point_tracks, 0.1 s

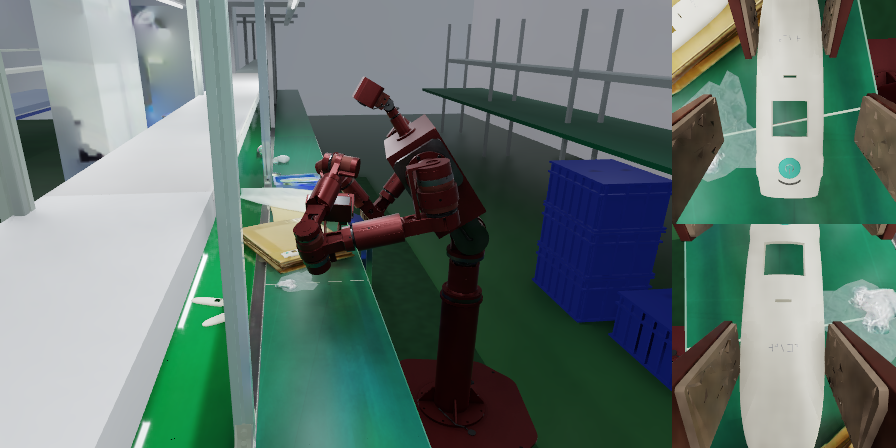R -15 32 1695, -6 93 -37, -100 -3 8, 36. L -20 26 1635, 1 72 69, 100 6 -8, 59. Base. Head 6 60. Camera 762, 0 -94 -34
0: (333.8, 201.2, 1.739)
1: (339.9, 233.6, 1.693)
2: (323.5, 233.0, 1.697)
10: (329.0, 204.8, 1.552)
11: (341.8, 232.7, 1.632)
12: (317.9, 231.3, 1.638)
base: (0.000, 0.000, 0.000)
head: (0.097, 1.052)

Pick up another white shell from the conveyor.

0: (333.8, 201.2, 1.739)
1: (334.6, 233.4, 1.694)
2: (328.7, 233.2, 1.696)
10: (325.7, 204.2, 1.554)
11: (337.5, 231.8, 1.637)
12: (314.0, 230.9, 1.639)
head: (0.099, 1.052)
